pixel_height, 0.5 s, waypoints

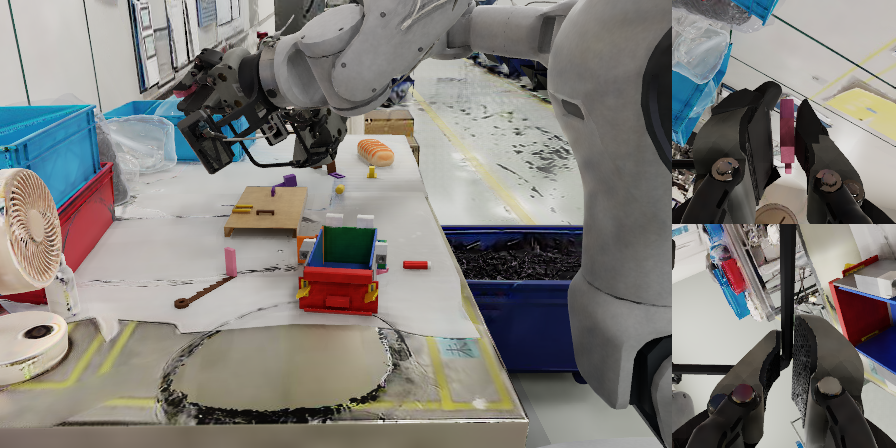R -50 235 814, -36 45 -82, 40 87 30, 6. L -197 126 771, -85 21 48, -39 -86 -32, 7. Camera 400, 0 38 93, 100 0 0

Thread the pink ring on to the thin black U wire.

R302162166500500500494 L188094270500500500493
